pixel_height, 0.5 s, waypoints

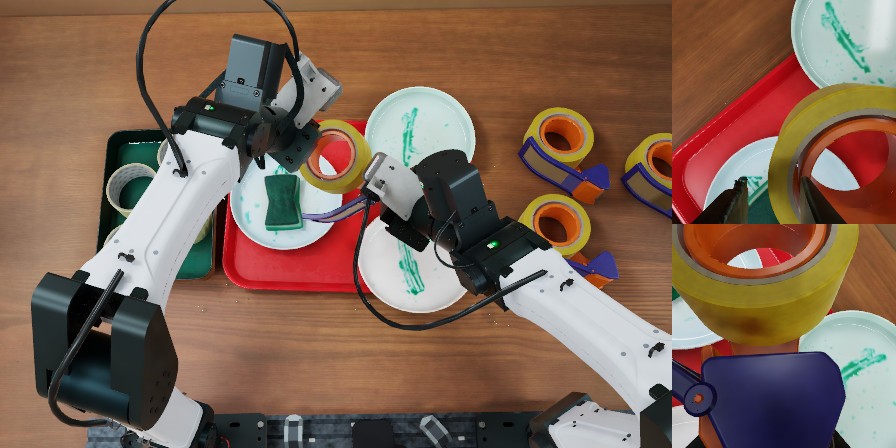R 72 746 308, -41 68 61, 56 -34 76, 39. L -57 709 387, 33 83 44, 74 6 -67, 25. Camera 890, -1 94 33, 100 2 0

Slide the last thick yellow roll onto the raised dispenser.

R394189149502499501461 L302130186499500501501
